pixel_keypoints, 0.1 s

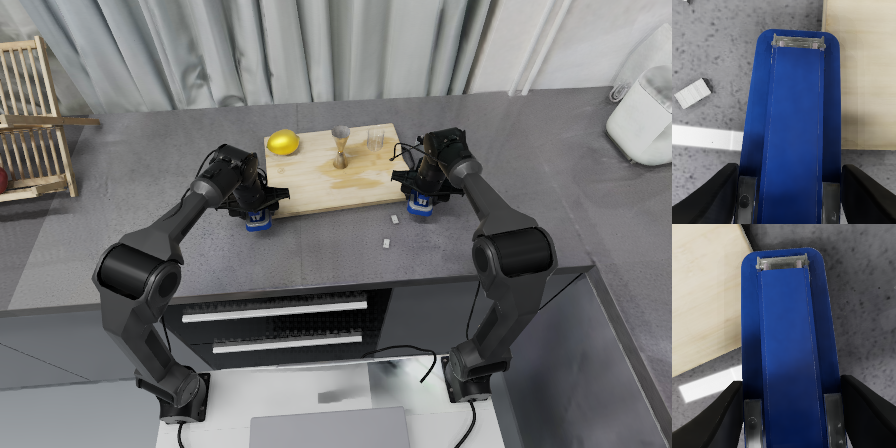R 204 -64 911, 2 37 93, 97 23 -11, 56. L -182 -29 894, 0 36 93, 99 -16 6, 56. Camera 781, -1 -56 -83

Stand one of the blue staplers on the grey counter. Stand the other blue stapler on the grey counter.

R602425495587457497602464497 L406452492420479496406487494
